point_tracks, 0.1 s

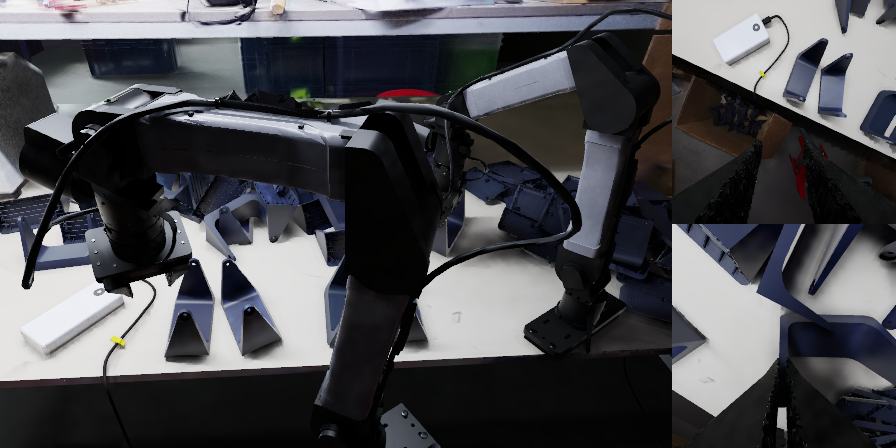R 204 -4 957, -4 81 58, 49 -49 72, 8. L -236 74 594, -19 60 77, 88 -24 40, 46. Camera 616, 0 -82 -57
0: (447.3, 170.3, 0.887)
1: (434.4, 225.5, 0.948)
2: (438.9, 218.8, 0.967)
10: (135.4, 225.1, 0.501)
11: (175.5, 275.0, 0.607)
12: (120.9, 290.3, 0.581)

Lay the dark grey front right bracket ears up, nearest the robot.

0: (472.6, 171.9, 0.847)
1: (459.7, 229.3, 0.908)
2: (463.1, 224.4, 0.922)
10: (135.4, 225.0, 0.501)
11: (175.6, 275.0, 0.607)
12: (120.9, 290.3, 0.581)
